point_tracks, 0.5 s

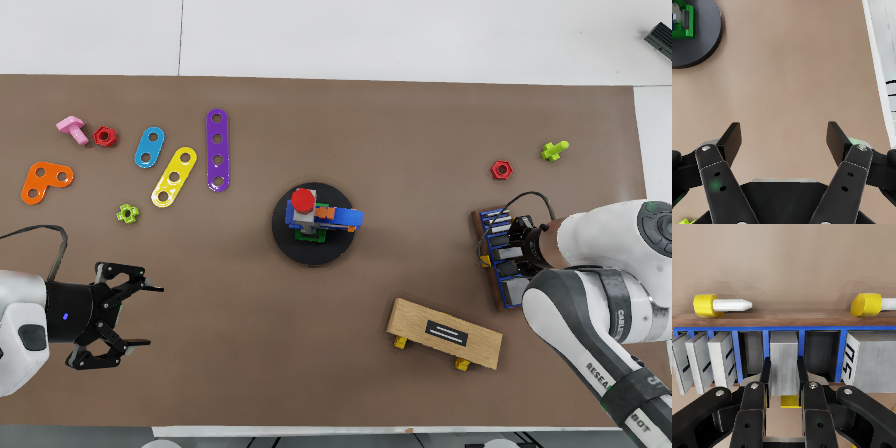R 374 62 717, -2 16 99, 19 97 -15, 23. L -297 148 539, 40 27 87, -15 96 -23, 79. Camera 765, 2 -16 -99
0: (545.4, 247.6, 0.598)
1: (507.2, 242.9, 0.720)
2: (512.6, 262.4, 0.714)
10: (71.0, 312.6, 0.435)
11: (144.1, 347.3, 0.528)
12: (160.7, 284.5, 0.551)

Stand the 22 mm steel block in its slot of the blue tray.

0: (543.7, 248.2, 0.605)
1: (503.7, 234.8, 0.729)
2: (514.0, 272.0, 0.717)
10: (71.0, 312.7, 0.435)
11: (144.0, 347.3, 0.528)
12: (160.7, 284.4, 0.551)
